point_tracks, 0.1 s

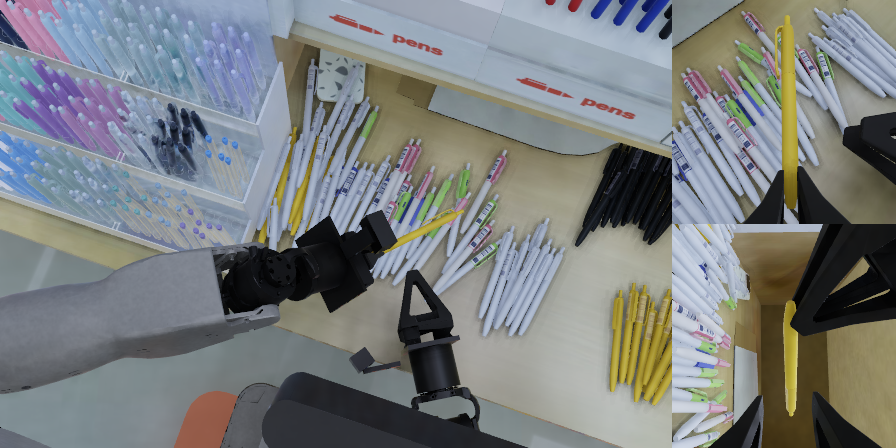R 102 75 1098, -20 -95 22, 1 -23 -97, 31. L 49 38 1091, 64 -13 75, 43 88 -21, 8. Camera 1193, 0 -23 -97
0: (435.1, 371.6, 1.071)
1: (412.1, 283.9, 1.123)
2: (416.0, 277.7, 1.073)
10: (312.1, 269.5, 1.001)
11: (377.9, 263.0, 1.088)
12: (368.4, 243.9, 1.094)

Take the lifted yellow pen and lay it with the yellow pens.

0: (436.7, 364.1, 1.072)
1: (413.8, 277.0, 1.125)
2: (417.6, 270.3, 1.074)
10: (312.0, 269.2, 1.001)
11: (377.0, 260.8, 1.089)
12: (369.3, 245.5, 1.094)
